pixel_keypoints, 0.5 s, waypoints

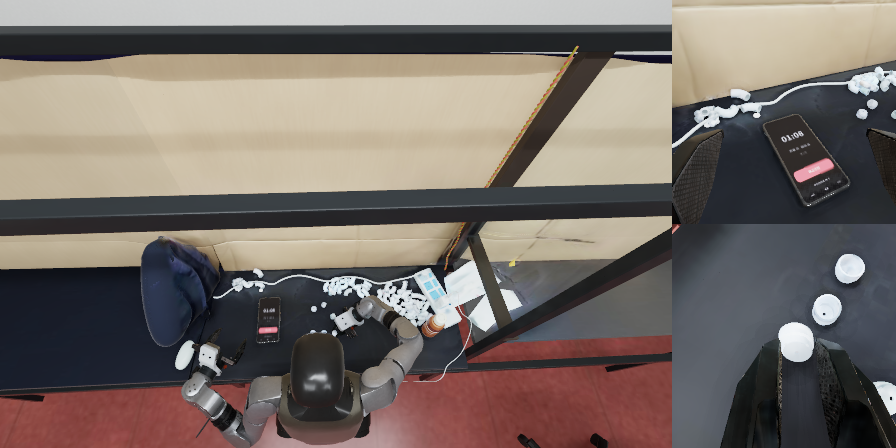R 1 380 1178, -66 64 39, -52 -77 38, 17. L -315 339 1015, 37 -64 68, 93 31 -21, 82. Camera 1233, 2 -53 -85

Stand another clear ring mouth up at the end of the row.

R530639526502664514500655512 L372722500
